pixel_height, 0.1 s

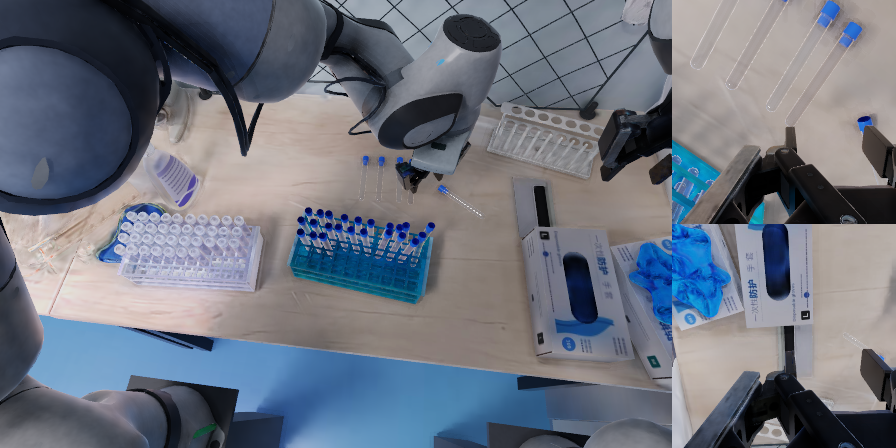R 342 420 261, 0 100 0, -99 0 11, 54. L 139 655 401, 0 100 4, 89 -2 46, 55. Camera 718, -5 90 43, 100 6 0

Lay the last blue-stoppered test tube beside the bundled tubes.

R633173298 L458185058495464499499
